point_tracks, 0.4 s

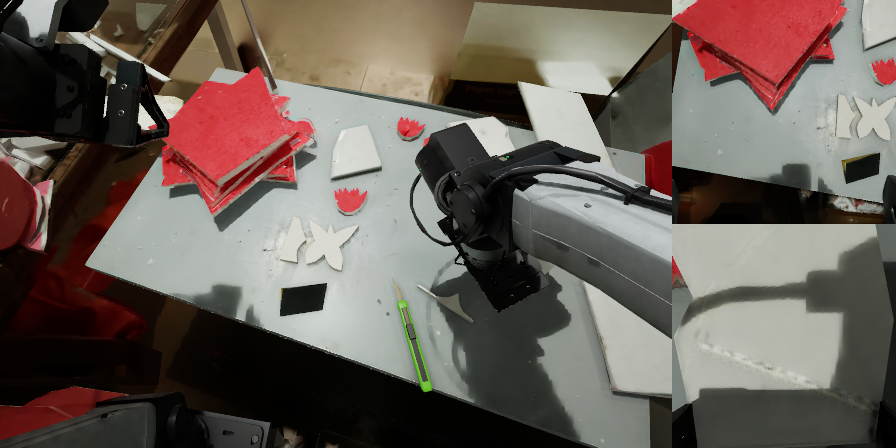R 212 50 505, 39 27 88, 42 80 -44, 86. L -219 -98 357, 13 3 99, 99 9 -13, 98. Camera 566, -7 -48 -87
0: (487.9, 239.4, 0.400)
1: (468.5, 229.2, 0.528)
2: (515.2, 294.2, 0.482)
10: (-27.1, 66.5, 0.238)
11: (166.4, 125.8, 0.349)
12: (55.6, 119.5, 0.365)

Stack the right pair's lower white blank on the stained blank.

0: (497.8, 201.9, 0.408)
1: (464.4, 203.8, 0.538)
2: (525.1, 249.8, 0.496)
10: (-27.3, 66.5, 0.238)
11: (166.4, 125.7, 0.349)
12: (55.6, 119.4, 0.364)
